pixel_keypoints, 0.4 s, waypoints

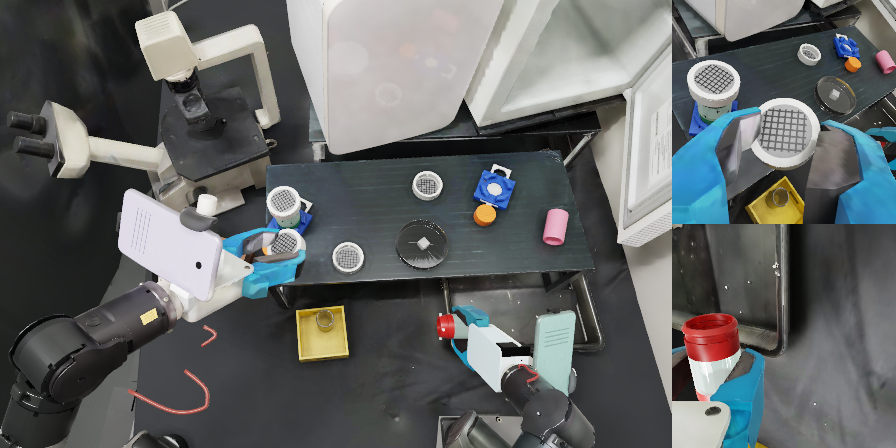R 232 190 815, -7 -12 99, 2 99 12, 44. L -77 34 643, 60 -32 73, 79 34 -50, 41. Camera 910, 0 -40 -92

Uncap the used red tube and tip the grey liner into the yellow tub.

R688678496666631499665646493 L383585500453538516443531484
